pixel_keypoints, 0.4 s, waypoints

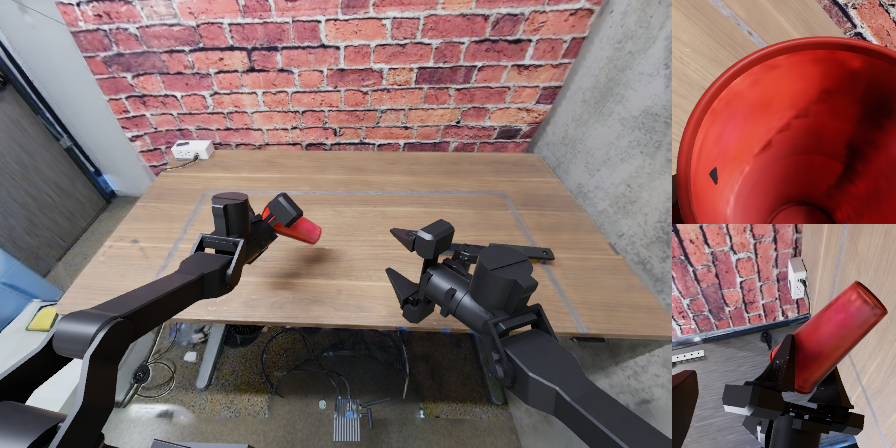R 104 53 507, -59 -42 68, 1 85 53, 86. L -126 -10 649, 30 -35 89, 68 -58 -45, 65. Camera 637, -1 -69 -73

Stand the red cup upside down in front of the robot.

R615602500 L440544434482482409474524427
